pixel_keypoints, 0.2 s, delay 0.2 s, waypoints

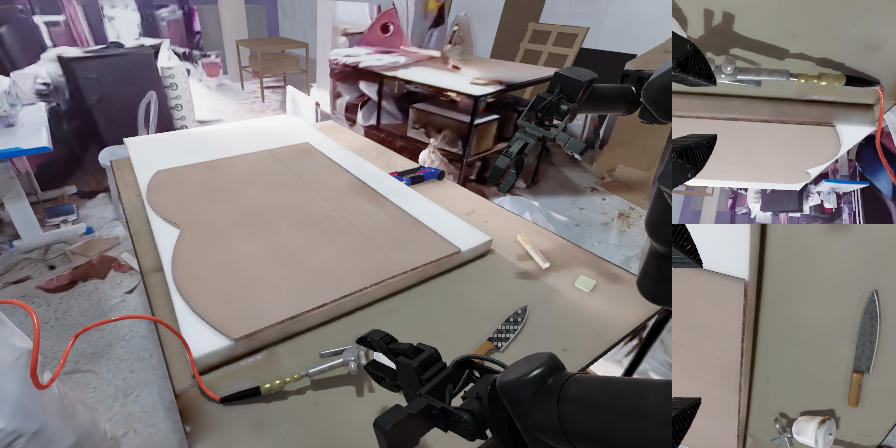R 409 -82 1000, -50 83 23, -56 -12 -82, 105. L 60 234 697, -55 0 83, -28 -94 -18, 44. Camera 716, 0 -85 -53

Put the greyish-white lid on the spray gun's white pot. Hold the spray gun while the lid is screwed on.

R684393500662458497652447502 L586703465530647469540699471
